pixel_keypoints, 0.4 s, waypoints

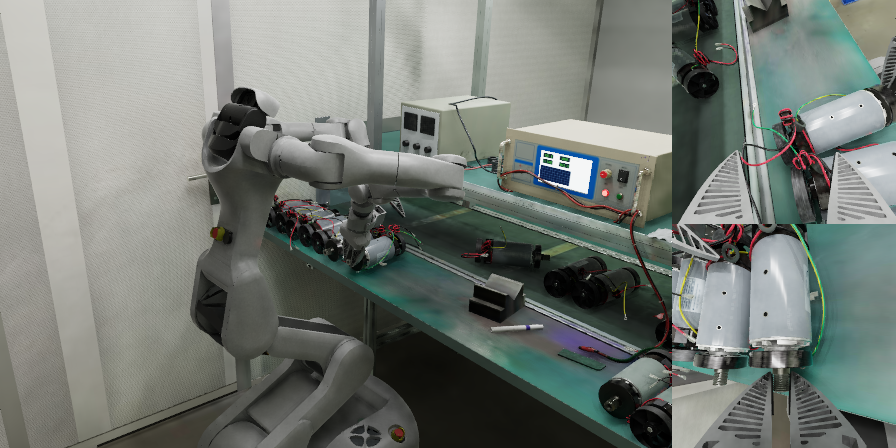R 47 119 1920, -12 66 74, 61 64 -47, 21. L 176 -11 2060, 34 94 -1, -90 32 -29, 119. Base. Camera 815, 0 -94 -34

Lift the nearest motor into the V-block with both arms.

R520519501511550499516559502 L539447500533505500567486500 B500500500
